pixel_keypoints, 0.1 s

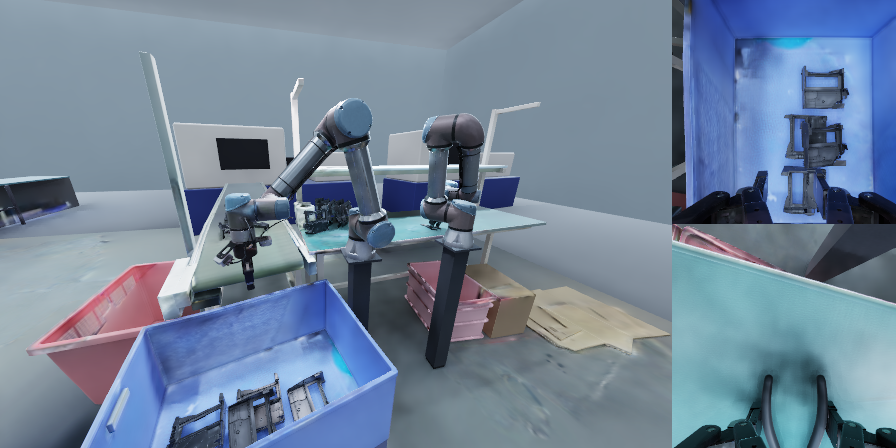R 666 24 1448, -12 87 48, -86 15 -49, 57. L -310 214 768, -1 95 31, 42 28 -86, 44. Camera 473, 0 -95 -30

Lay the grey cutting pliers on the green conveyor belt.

R603482500599504494596506507 L412528508418582502416567514
